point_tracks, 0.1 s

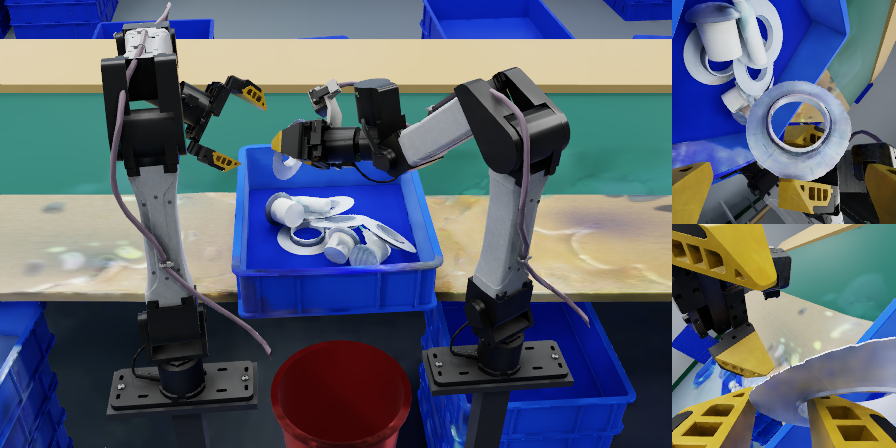R -88 -129 1264, -94 -1 34, 34 11 93, 30. L -149 -150 1269, 79 39 47, 42 -91 3, 94. Camera 857, 0 -81 -59
0: (351.5, 144.5, 1.223)
1: (276.8, 143.1, 1.241)
2: (289.0, 149.3, 1.287)
10: (182.4, 100.2, 1.212)
11: (261.0, 102.7, 1.270)
12: (231.8, 164.5, 1.267)

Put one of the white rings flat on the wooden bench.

0: (345.5, 139.5, 1.234)
1: (269.6, 139.7, 1.223)
2: (275.1, 145.2, 1.270)
10: (184.8, 101.7, 1.216)
11: (263.6, 101.8, 1.271)
12: (236.5, 164.5, 1.268)
